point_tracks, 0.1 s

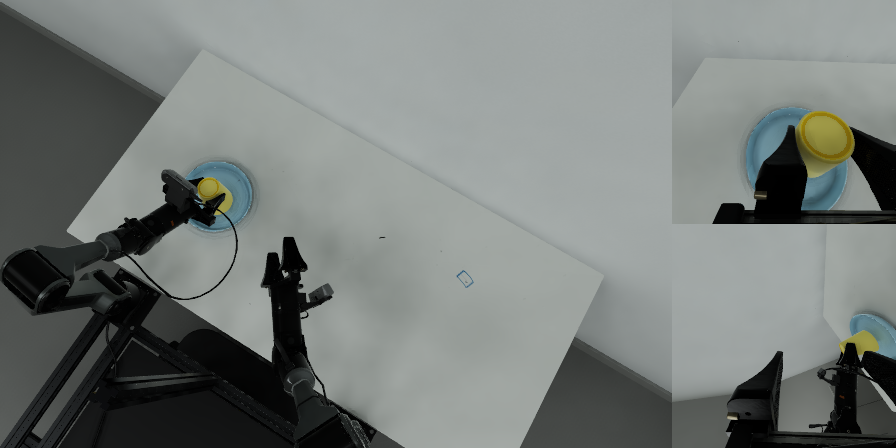R -114 57 1150, -12 -94 31, -40 33 85, 99. L -297 -79 1306, 53 -48 70, 80 57 -21, 60. Camera 1347, 0 -25 -97
0: (286.6, 308.3, 1.112)
1: (290.8, 242.4, 1.099)
2: (272.5, 259.2, 1.201)
10: (172.9, 214.1, 1.222)
11: (222.9, 199.8, 1.298)
12: (197.7, 181.1, 1.315)

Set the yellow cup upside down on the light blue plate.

0: (286.7, 309.2, 1.112)
1: (290.6, 243.2, 1.101)
2: (272.3, 260.9, 1.202)
10: (171.0, 215.1, 1.230)
11: (217.8, 198.2, 1.309)
12: (195.6, 182.4, 1.320)
